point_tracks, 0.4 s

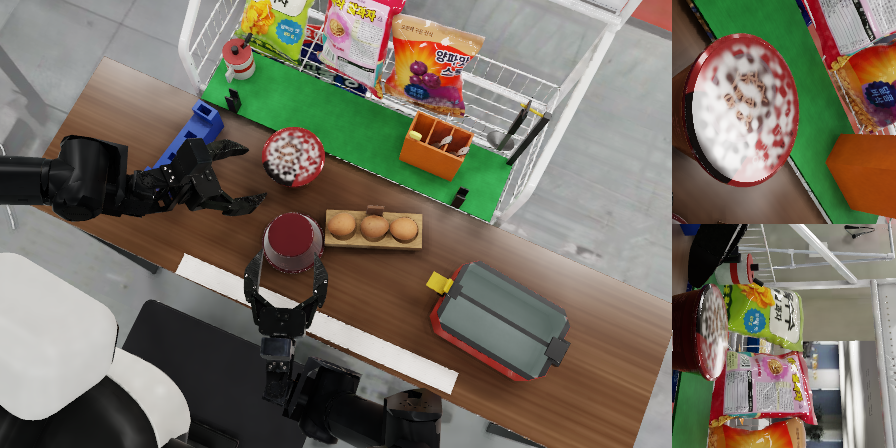R -84 39 1152, 7 -97 23, 100 7 -1, 92. L -141 -100 1219, 73 -21 65, 44 87 -21, 92. Camera 1249, 0 -24 -97
0: (283.7, 312.0, 1.124)
1: (258.7, 243.5, 1.153)
2: (320.2, 247.6, 1.151)
10: (208.6, 182.3, 1.141)
11: (274.6, 197.1, 1.208)
12: (250.3, 147.1, 1.231)

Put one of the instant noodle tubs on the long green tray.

0: (283.6, 311.8, 1.124)
1: (258.8, 243.3, 1.153)
2: (320.2, 247.5, 1.151)
10: (223.9, 183.7, 1.180)
11: (286.8, 198.0, 1.247)
12: (262.9, 149.7, 1.271)
